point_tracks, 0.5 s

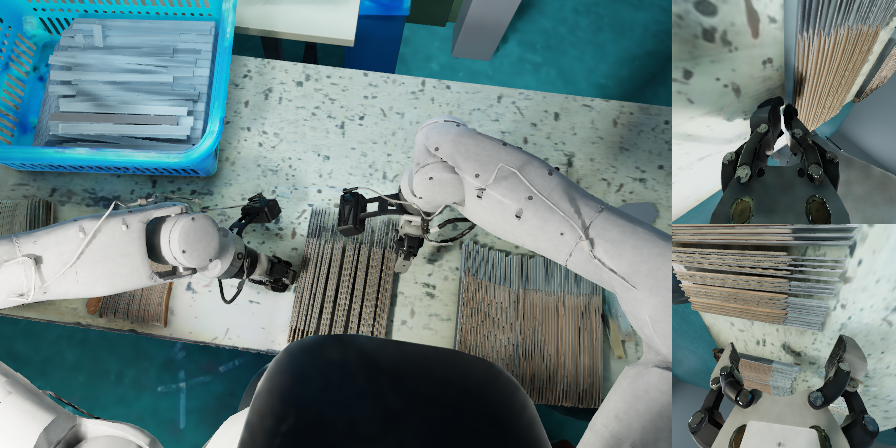R 114 28 818, -13 46 88, 9 -88 47, 120. L -86 100 845, 57 31 77, 81 -3 -59, 0. Camera 860, 0 -27 -96
0: (418.8, 206.5, 0.712)
1: (398.9, 276.0, 0.784)
2: (400.4, 206.2, 0.851)
10: (242.7, 262.4, 0.753)
11: (293.5, 278.2, 0.839)
12: (285.4, 277.8, 0.850)

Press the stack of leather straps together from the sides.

0: (432.7, 216.5, 0.698)
1: (400.5, 275.7, 0.773)
2: (411.2, 225.6, 0.827)
10: (242.6, 262.3, 0.753)
11: (293.4, 278.3, 0.839)
12: (285.3, 277.8, 0.851)
